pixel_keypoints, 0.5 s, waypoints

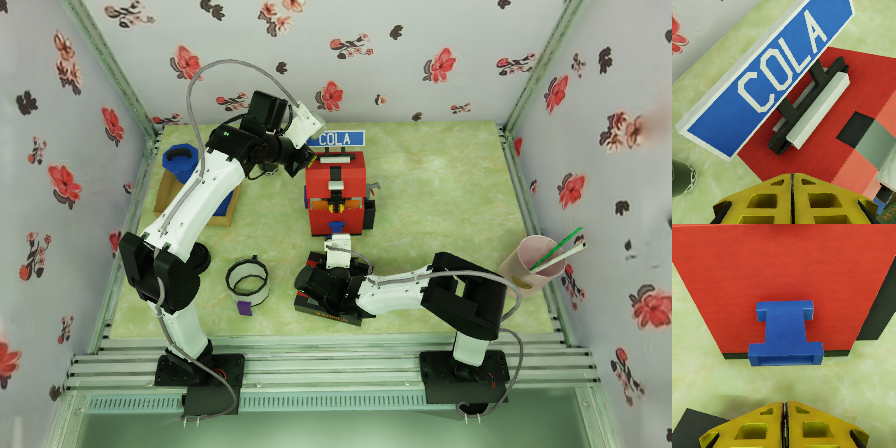R 2 69 989, -2 -55 84, 100 -2 1, 0. L -60 -155 891, 51 -6 86, 65 68 -34, 0. Camera 985, -1 -49 -87

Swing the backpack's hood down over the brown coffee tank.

R502585509497539509505539509
